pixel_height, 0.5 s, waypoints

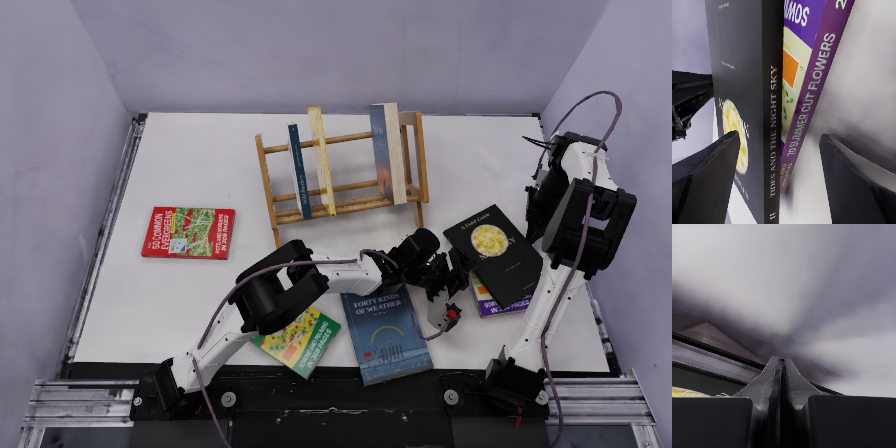R 454 924 509, -4 99 -14, 95 0 -30, 0. L 287 916 413, 90 44 -7, -44 86 -26, 58. Camera 953, 0 86 51, 100 0 0

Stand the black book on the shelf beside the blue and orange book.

R510246038503501500500 L466273037500500499501
